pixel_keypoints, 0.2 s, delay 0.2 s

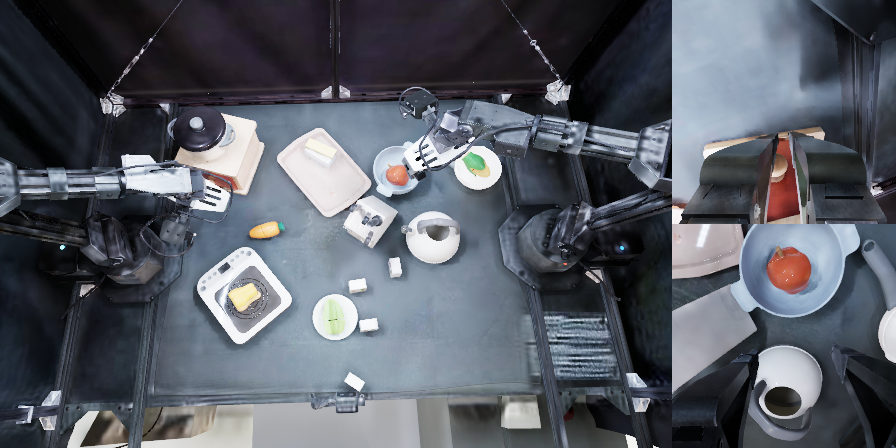R 184 -119 913, -15 23 96, 86 -45 24, 56. L -311 -67 987, -16 7 98, -94 -31 -13, 6. Camera 974, 0 -34 -94

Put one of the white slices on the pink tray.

R602427469568461480598441472 L346439439349449446364456447
